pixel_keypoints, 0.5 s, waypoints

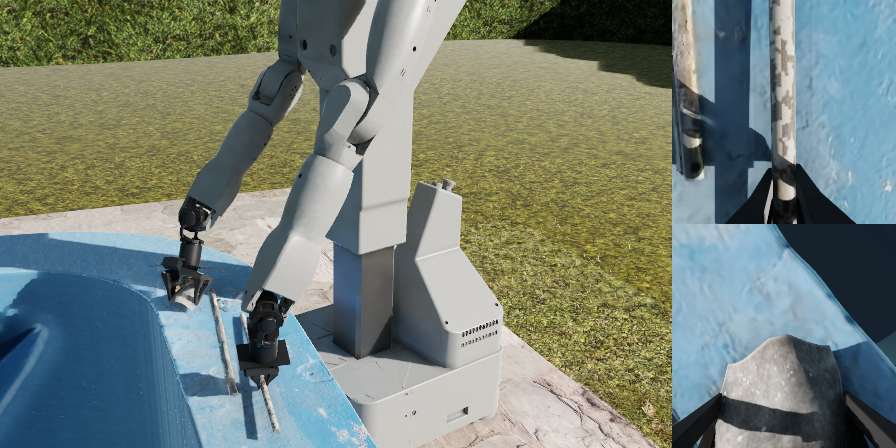R -396 194 1974, -13 99 -7, -95 -10 29, 70. L -155 334 1600, -7 78 62, 97 -8 22, 13. Base. Camera 884, 0 -94 -34

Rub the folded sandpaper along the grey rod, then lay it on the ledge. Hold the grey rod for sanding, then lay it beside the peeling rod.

R356543500363615501335608499 L431679504434735503425737505 B499500500
